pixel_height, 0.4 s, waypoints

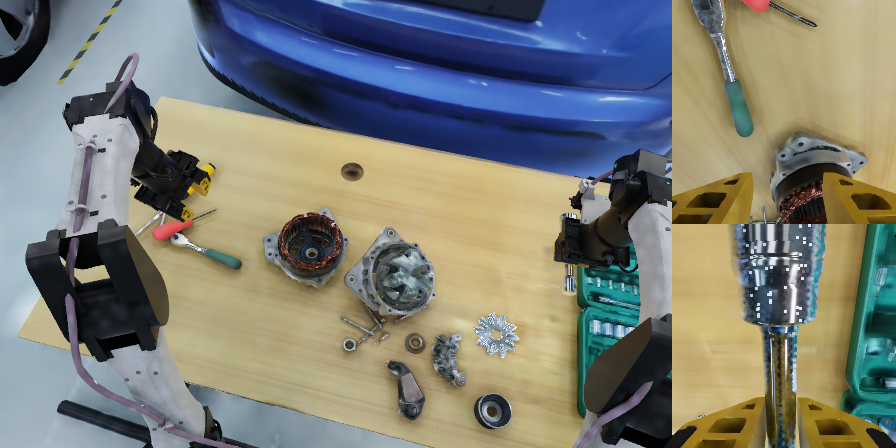R 411 718 322, 0 99 12, 98 3 -22, 13. L -249 670 409, 25 97 7, 47 -19 86, 34. Camera 824, 0 88 48, 100 0 0

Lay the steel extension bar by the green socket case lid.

R571266079497505497487 L184219101487492512499
